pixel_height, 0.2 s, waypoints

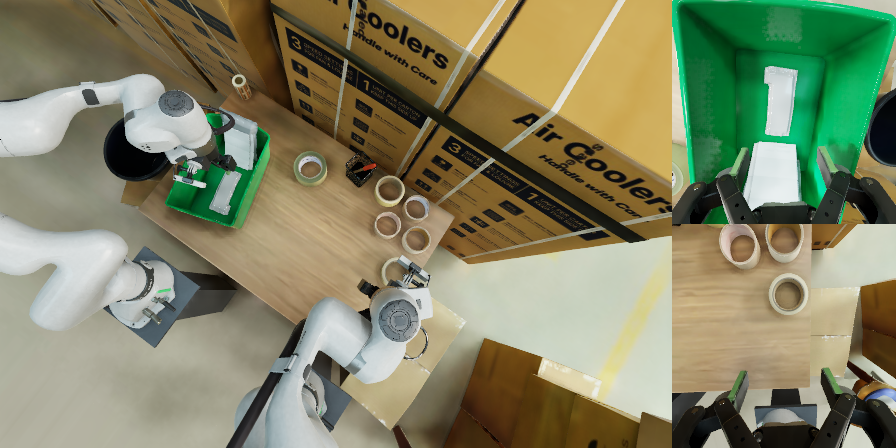R 123 954 -25, 6 99 8, 82 0 -57, 85. L -377 1049 366, -7 99 -9, -97 -5 24, 80. Camera 1201, 0 98 18, 100 0 0

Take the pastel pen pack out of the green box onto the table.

R384298247500500500501 L218176105498511495499
